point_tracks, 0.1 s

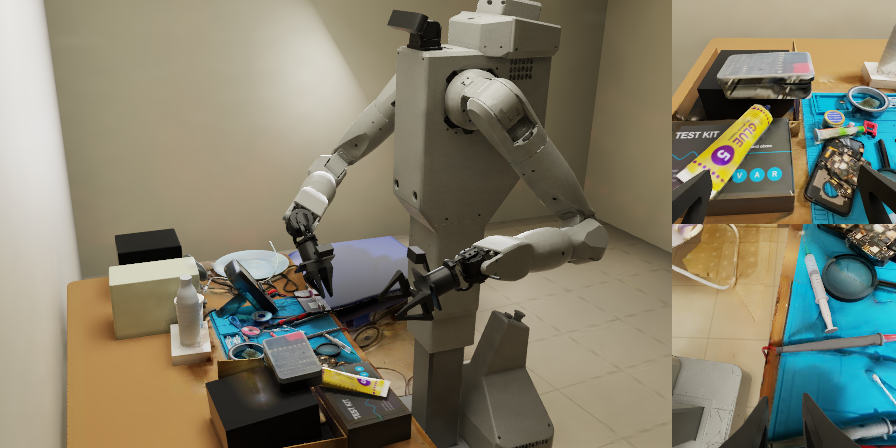R -25 183 1833, 37 88 -30, -88 22 -42, 21. L 122 178 1511, -89 41 -19, -34 -33 88, 89. Camera 884, 0 -94 -34
0: (310.3, 252.8, 1.869)
1: (333.2, 291.3, 1.841)
2: (319.6, 295.4, 1.824)
10: (439.3, 282.3, 1.534)
11: (381.8, 295.4, 1.559)
12: (402.4, 317.2, 1.463)

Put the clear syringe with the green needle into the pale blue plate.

0: (312.7, 258.6, 1.835)
1: (336.3, 298.2, 1.813)
2: (322.1, 302.6, 1.793)
